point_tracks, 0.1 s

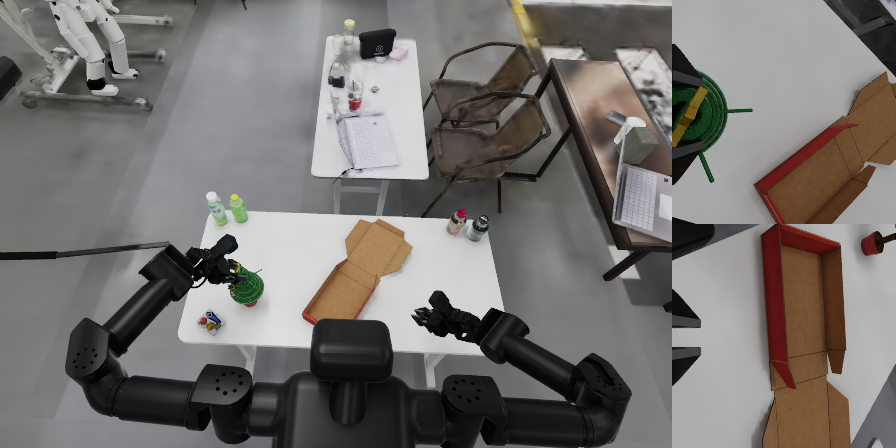R 270 303 1263, -57 3 82, 60 -66 44, 15. L -316 159 1246, 49 24 84, 46 74 -48, 41. Camera 1376, 1 -55 -84
0: (447.1, 322.3, 1.165)
1: (415.0, 319.7, 1.255)
2: (420.4, 311.5, 1.271)
10: (210.8, 267.6, 1.145)
11: (242.2, 280.5, 1.231)
12: (235.8, 265.3, 1.260)

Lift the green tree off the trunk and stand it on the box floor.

0: (447.1, 322.4, 1.164)
1: (414.9, 319.8, 1.255)
2: (420.4, 311.5, 1.271)
10: (222.7, 267.5, 1.139)
11: (252.2, 276.3, 1.232)
12: (247.1, 266.7, 1.251)
